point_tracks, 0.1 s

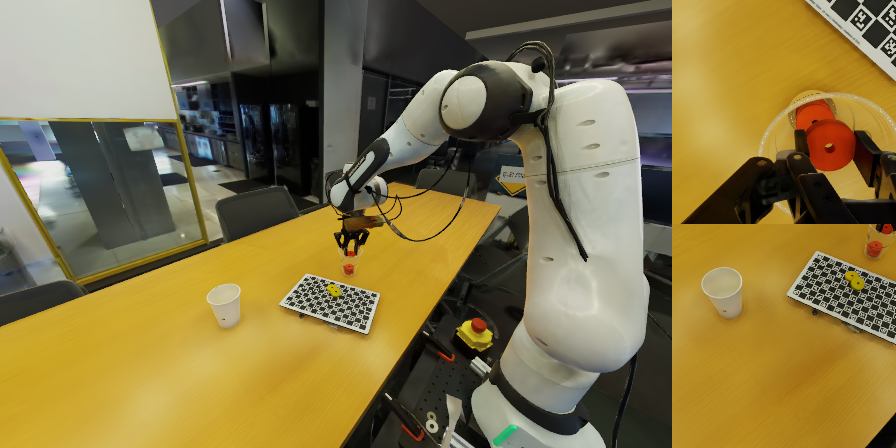R 58 112 910, -2 91 41, -96 10 -28, 37. Camera 591, 3 -90 -43
0: (352.3, 224.7, 0.860)
1: (357.5, 251.6, 0.918)
2: (343.8, 253.6, 0.902)

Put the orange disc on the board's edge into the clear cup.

0: (352.0, 228.4, 0.873)
1: (352.5, 255.1, 0.927)
2: (347.8, 255.8, 0.921)
